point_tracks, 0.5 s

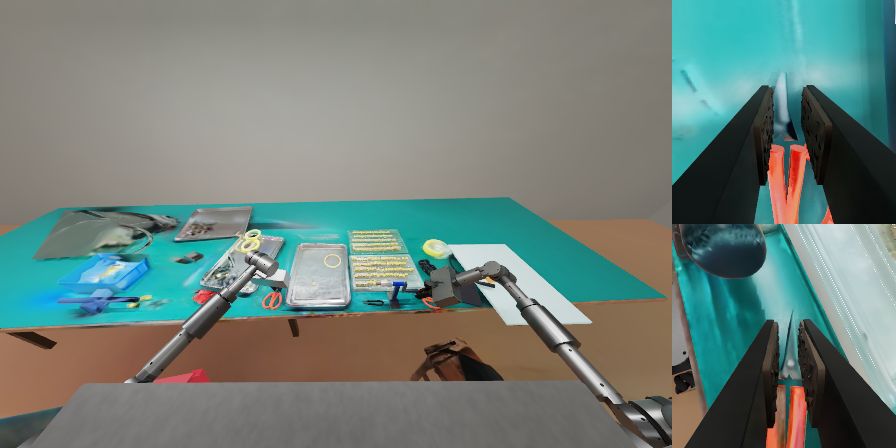R 363 309 821, -55 54 64, 31 -58 75, 11. L -263 288 850, 3 61 79, 99 8 -10, 16. Base. Camera 760, 0 -80 -61
0: (444.5, 285.7, 0.744)
1: (419.2, 297.8, 0.809)
2: (419.1, 291.7, 0.832)
10: (269.6, 277.6, 0.755)
11: (281.7, 288.2, 0.848)
12: (274.1, 287.2, 0.852)
base: (0.000, 0.000, 0.000)

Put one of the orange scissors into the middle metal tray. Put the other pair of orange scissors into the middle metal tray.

0: (448.5, 282.9, 0.738)
1: (422.9, 294.5, 0.806)
2: (422.7, 290.5, 0.822)
10: (268.2, 275.5, 0.742)
11: (278.8, 286.5, 0.836)
12: (274.5, 286.0, 0.838)
